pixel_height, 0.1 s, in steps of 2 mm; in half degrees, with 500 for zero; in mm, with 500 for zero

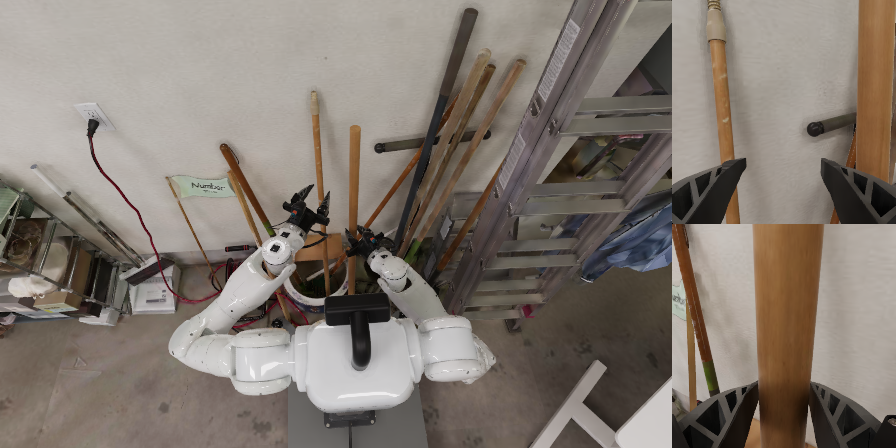R 45 1162 625, -51 27 81, 85 5 52, 31. L -62 939 638, 44 6 90, 90 -3 -44, 55. Camera 2003, -1 87 49, 100 1 0

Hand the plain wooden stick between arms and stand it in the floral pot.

R349220453504495501469 L320191548504503500501
